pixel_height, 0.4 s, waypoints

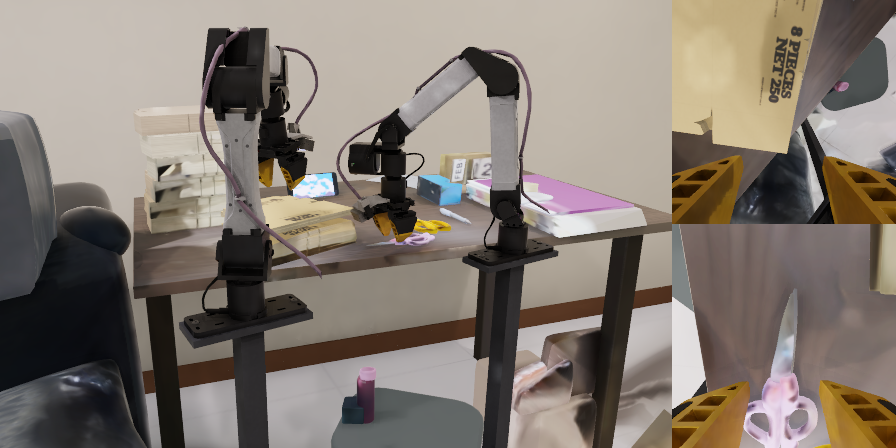R 129 406 1299, 1 100 0, -46 1 89, 52. L -119 260 1197, 9 99 13, 82 0 -57, 58. Camera 433, 0 28 96, 100 1 0

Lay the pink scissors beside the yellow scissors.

R394240011500502500499 L280182173500500500501
